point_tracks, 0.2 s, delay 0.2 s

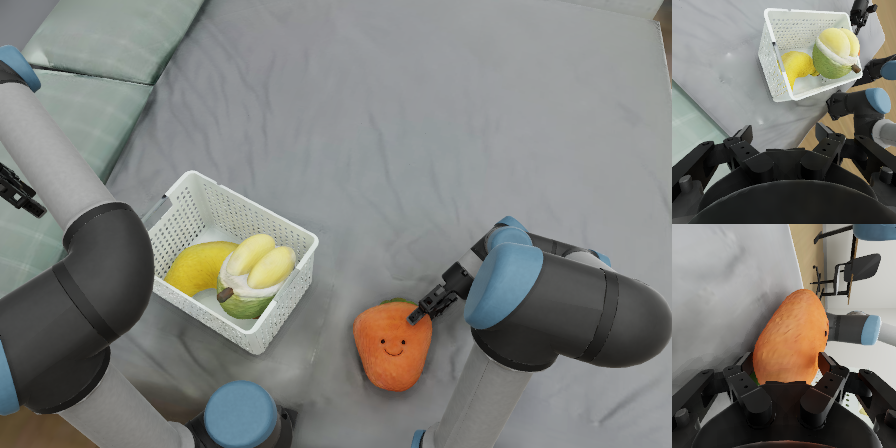R 176 214 1183, -71 69 13, -38 -22 -90, 85. L -557 -39 1000, 44 57 69, 60 39 -70, 85. Camera 1180, 0 -52 -86
0: (457.0, 284.7, 1.168)
1: (422.1, 323.1, 1.230)
2: (410.5, 320.3, 1.136)
10: (-23.6, 161.0, 0.916)
11: (41.3, 213.7, 0.963)
12: (29.4, 193.3, 1.036)

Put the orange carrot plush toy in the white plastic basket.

0: (455.8, 285.1, 1.168)
1: (420.9, 323.5, 1.230)
2: (409.1, 320.7, 1.136)
10: (-23.6, 161.0, 0.916)
11: (41.3, 213.7, 0.963)
12: (29.4, 193.2, 1.036)
